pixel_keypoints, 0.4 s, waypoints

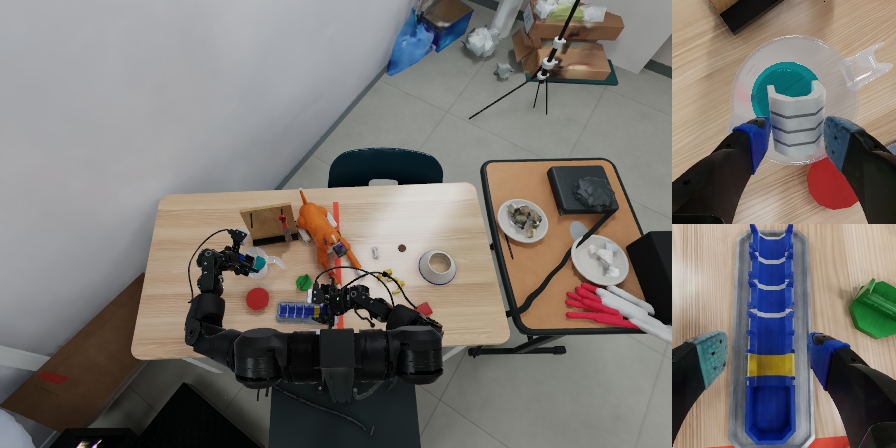R -74 265 1235, -71 29 65, 5 -89 45, 50. L -279 116 1255, 29 7 96, 89 34 -29, 34. Camera 1276, -1 -46 -89

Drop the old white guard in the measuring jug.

R503615500476644498477606502 L393554500416555504410552496
